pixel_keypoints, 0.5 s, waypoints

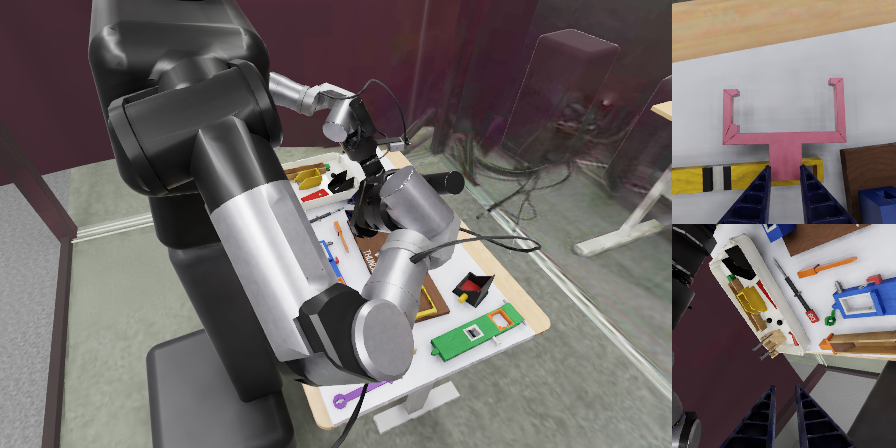R 31 -36 854, -29 -5 96, -23 97 -2, 17. L 144 -106 1167, 49 58 65, 20 65 -73, 23. Camera 821, 0 -69 -72

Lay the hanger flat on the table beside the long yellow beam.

R534476501516465500512485501 L533408512552450522550443507
